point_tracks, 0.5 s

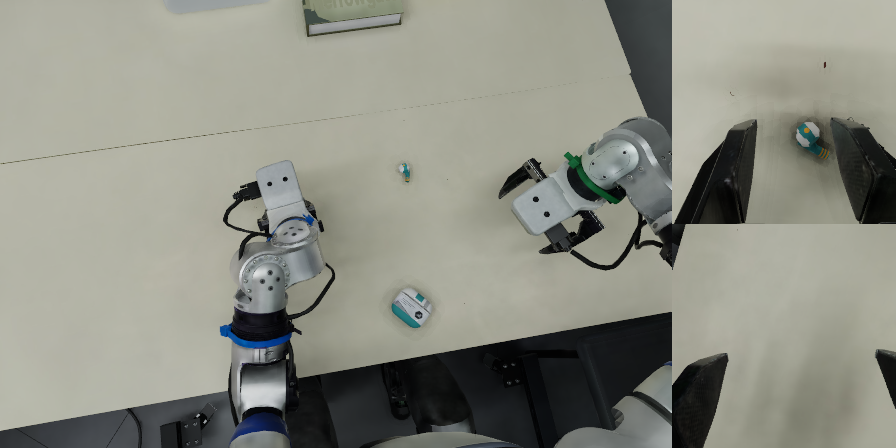R 251 -4 657, -29 42 86, -52 -82 22, 81. L -74 -22 736, -19 -32 93, 95 -28 10, 39. Camera 747, 0 -25 -97
0: (592.4, 175.9, 0.554)
1: (549.2, 253.3, 0.646)
2: (502.9, 190.4, 0.669)
10: (295.3, 237.4, 0.624)
11: (305.4, 203.7, 0.739)
12: (266.8, 214.9, 0.733)

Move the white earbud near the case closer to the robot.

0: (593.2, 175.6, 0.553)
1: (549.6, 253.0, 0.645)
2: (503.4, 189.9, 0.668)
10: (307.8, 238.2, 0.637)
11: (311.2, 204.5, 0.751)
12: (275.1, 219.0, 0.745)
